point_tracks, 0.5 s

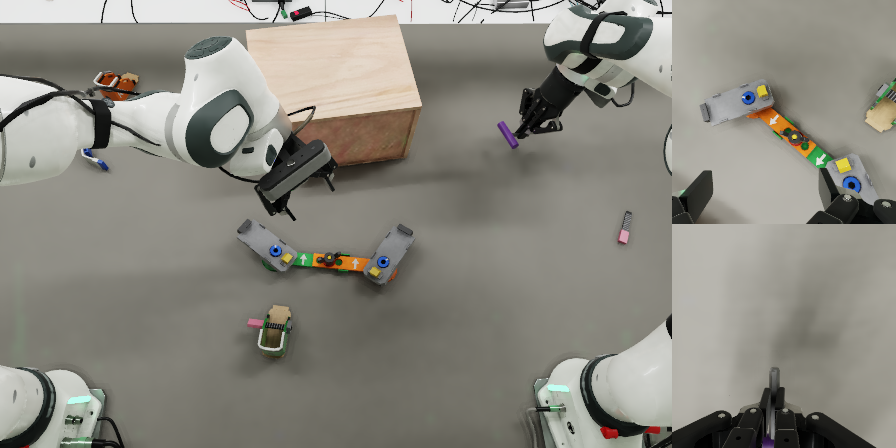R 437 -215 1136, -30 55 78, 33 83 -45, 8. L -44 -39 912, 37 58 73, -79 60 -8, 88. Camera 1028, 2 -40 -92
0: (555.5, 94.1, 1.042)
1: (519.0, 128.2, 1.142)
2: (525.1, 137.2, 1.130)
10: (284.3, 160.7, 0.825)
11: (289.8, 220.7, 0.908)
12: (335.4, 186.5, 0.916)

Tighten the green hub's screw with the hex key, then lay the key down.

0: (537.2, 104.8, 1.009)
1: (498.2, 141.3, 1.100)
2: (502.2, 147.8, 1.090)
10: (289.3, 140.7, 0.817)
11: (305.6, 208.0, 0.883)
12: (347.2, 167.8, 0.895)
